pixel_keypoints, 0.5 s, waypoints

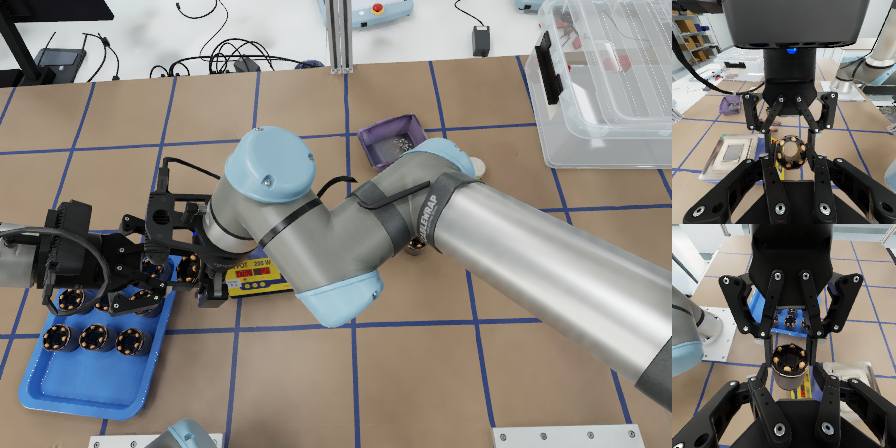R -204 72 585, -48 42 77, -12 -90 41, 72. L -221 67 565, 82 15 56, 12 90 -41, 49. Camera 793, -6 -41 -91

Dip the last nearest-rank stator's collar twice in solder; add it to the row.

R388528503367586524368558481 L258555500351584513352550488
